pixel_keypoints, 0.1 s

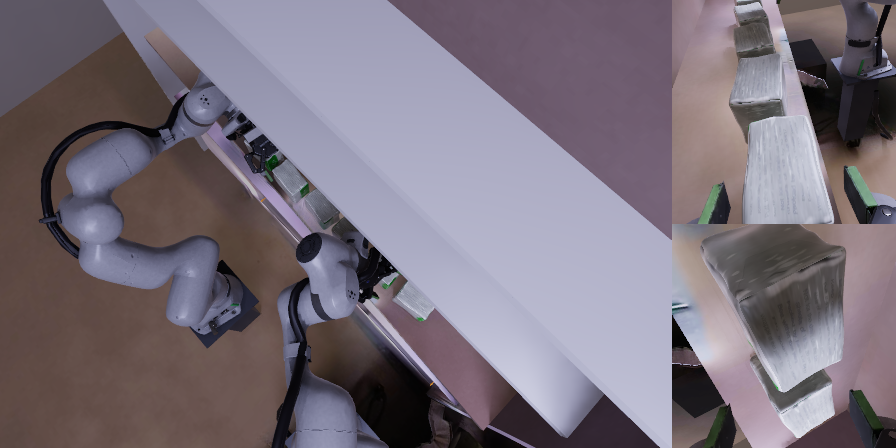R 141 160 1149, 58 33 75, 67 -71 -21, 88. L -145 -150 1253, 57 79 21, -78 60 -16, 88. Camera 1237, 0 -28 -96

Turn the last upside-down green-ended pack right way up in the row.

R517580496526609504554570501 L426373501442435504461415499
